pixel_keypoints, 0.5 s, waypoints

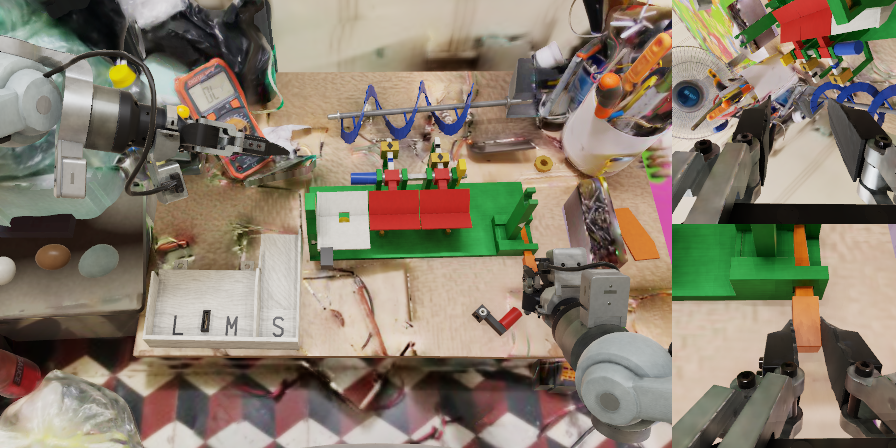R 296 67 882, -1 -32 95, 100 -3 0, 15. L -77 -91 728, 87 11 48, -47 -13 87, 35. Camera 844, -1 -44 -90

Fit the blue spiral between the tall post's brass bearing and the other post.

R723618500677567501710566501 L343366500431391502448393497
